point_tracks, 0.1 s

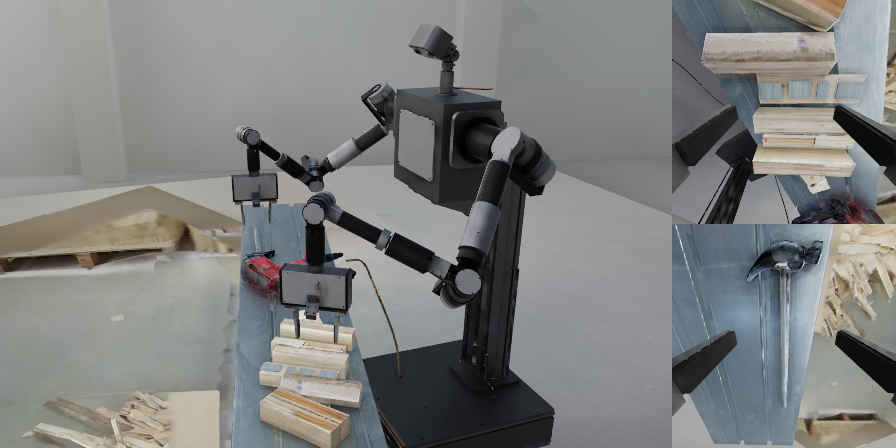R -274 -13 2237, 1 94 35, -99 7 -15, 82. L -43 251 1460, 1 94 34, -97 -7 21, 82. Camera 872, 0 -94 -34
0: (254.9, 187.1, 2.195)
1: (271.5, 219.3, 2.245)
2: (241.9, 221.2, 2.230)
10: (316.0, 286.8, 1.419)
11: (295.2, 332.6, 1.471)
12: (338.8, 337.5, 1.449)

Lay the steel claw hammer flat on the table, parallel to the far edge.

done
